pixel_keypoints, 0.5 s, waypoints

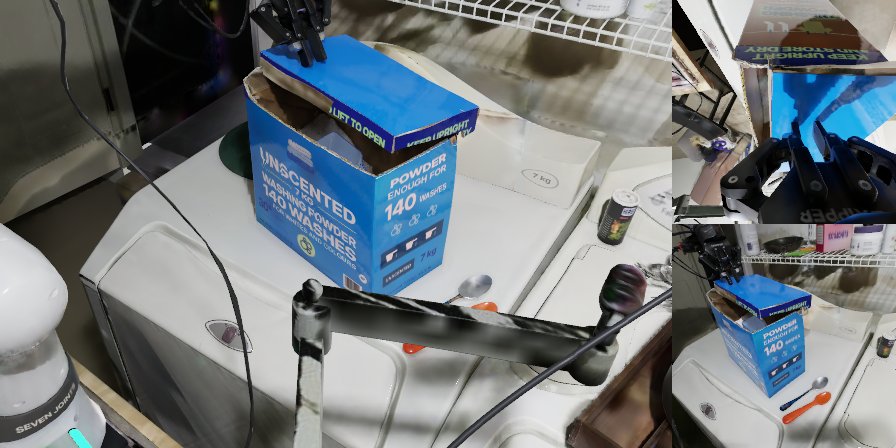R -34 -243 910, 36 90 26, 74 -44 51, 19. Camera 706, 0 -77 -64

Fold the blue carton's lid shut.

R448154497467283504485272502
